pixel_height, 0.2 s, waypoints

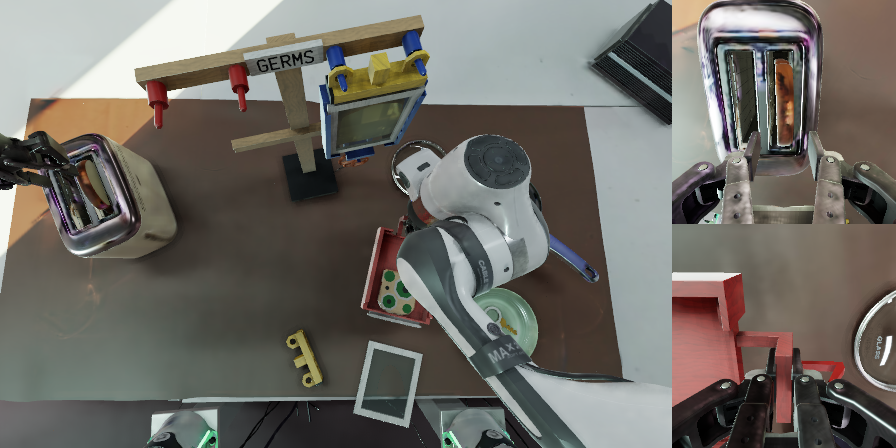R 181 631 103, 0 100 -4, 23 4 97, 12. L -481 489 158, 0 100 2, 90 -1 44, 46. Camera 763, 2 99 15, 100 -2 0

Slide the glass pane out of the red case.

R410221132500500500488 L063175258498497501499
